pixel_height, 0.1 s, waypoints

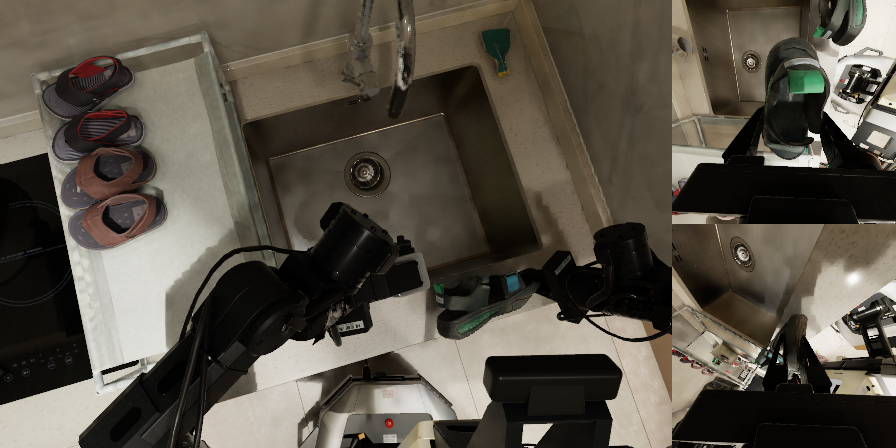R 341 738 15, -45 88 15, 51 39 -76, 14. L 45 589 13, 34 93 16, 25 7 -97, 64. Camera 1054, 3 99 15, 100 -3 0

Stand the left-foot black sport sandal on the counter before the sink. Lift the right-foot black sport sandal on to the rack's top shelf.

R518281319518493513486 L311268493498498501460
